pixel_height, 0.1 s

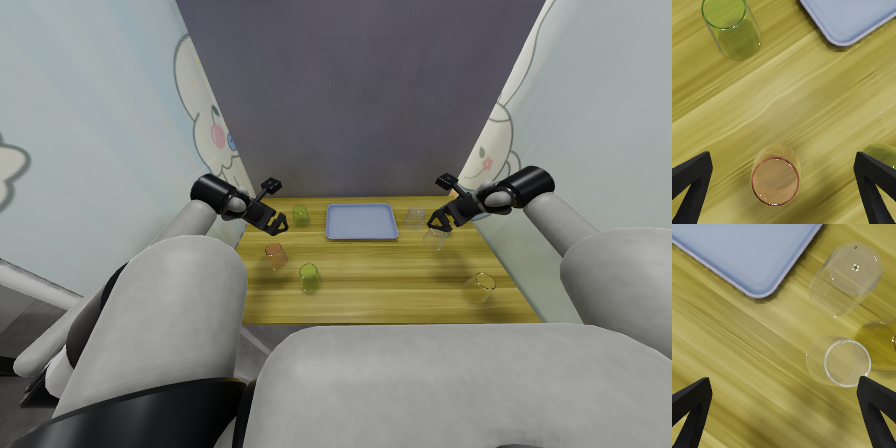R 316 440 444, -29 85 44, 82 -1 57, 89. L -204 442 441, 30 85 43, 82 0 -57, 89. Base. Camera 626, -2 72 70, 100 2 0

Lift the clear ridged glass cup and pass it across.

R440218186500500500500 L275222184500500500499 B509500500
